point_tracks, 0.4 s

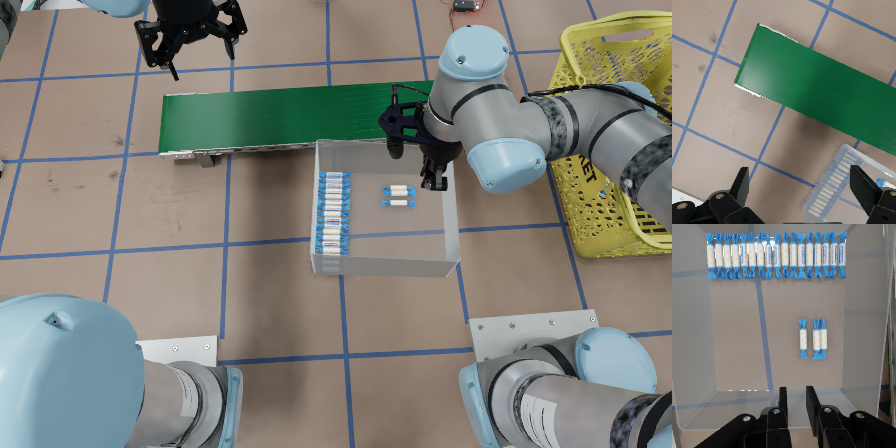R 168 -84 826, 1 39 92, 4 -92 39, 21. L -206 -245 708, -4 41 91, 88 -42 23, 89. Camera 897, -1 -39 -92
0: (441.5, 141.0, 0.716)
1: (428.3, 187.8, 0.818)
2: (427.4, 168.0, 0.834)
10: (183.5, 1.8, 0.599)
11: (236.3, 55.5, 0.721)
12: (170.7, 79.6, 0.696)

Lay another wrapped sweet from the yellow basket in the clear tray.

0: (471.0, 113.6, 0.712)
1: (450.3, 163.2, 0.815)
2: (456.3, 145.2, 0.830)
10: (183.5, 1.8, 0.599)
11: (236.3, 55.5, 0.721)
12: (170.6, 79.6, 0.696)
